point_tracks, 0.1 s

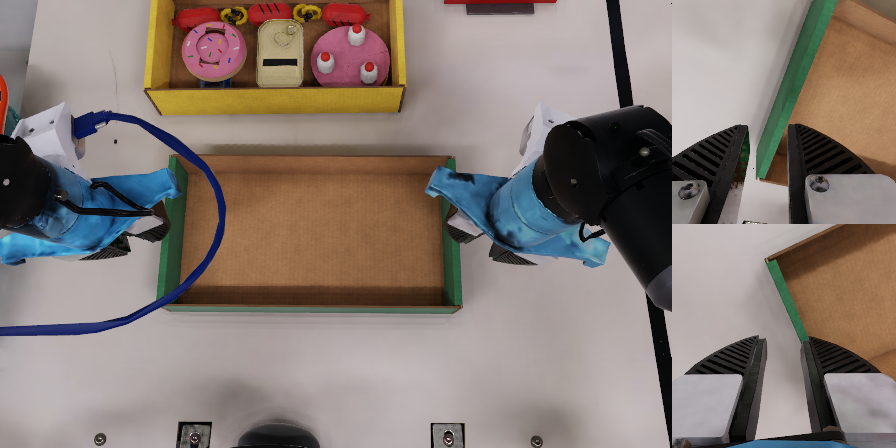R 151 17 606, -9 23 97, -91 -42 1, 26. L -206 13 606, 12 18 98, 92 -38 -5, 25. Camera 834, -1 -27 -96
0: (531.0, 211.4, 0.490)
1: (503.0, 250.2, 0.606)
2: (462.6, 231.8, 0.606)
10: (70.1, 214.0, 0.489)
11: (155.6, 228.4, 0.605)
12: (115.8, 244.9, 0.607)

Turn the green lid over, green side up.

0: (544.4, 203.8, 0.490)
1: (497.2, 254.2, 0.602)
2: (464.9, 223.2, 0.604)
10: (57.8, 207.2, 0.492)
11: (152.7, 220.0, 0.606)
12: (120.5, 250.9, 0.607)
